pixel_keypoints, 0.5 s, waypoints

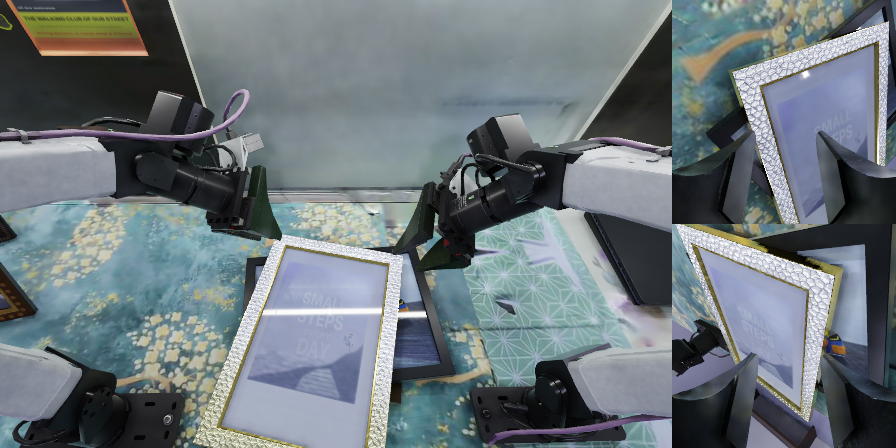R 122 49 529, -61 36 70, 75 55 37, 51. L -119 13 550, 62 24 74, 77 -3 -64, 50. Camera 548, 1 -63 -78

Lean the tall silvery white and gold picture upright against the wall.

R640510535560528531586559530 L364492529439518538414517526
